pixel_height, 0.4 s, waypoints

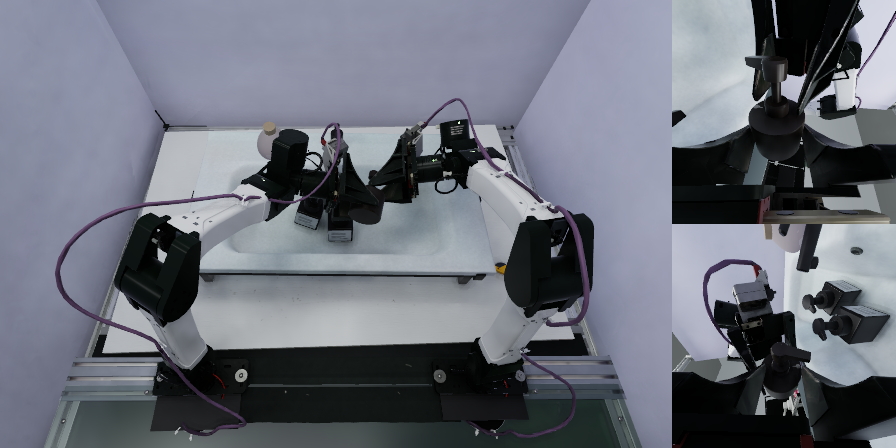R 86 615 457, -97 24 6, 24 97 3, 53. L 69 618 411, 98 21 -1, 21 -97 -11, 67. Camera 854, 0 86 51, 100 0 0

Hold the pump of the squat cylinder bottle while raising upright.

R372187238500501499495 L368207234500500500486
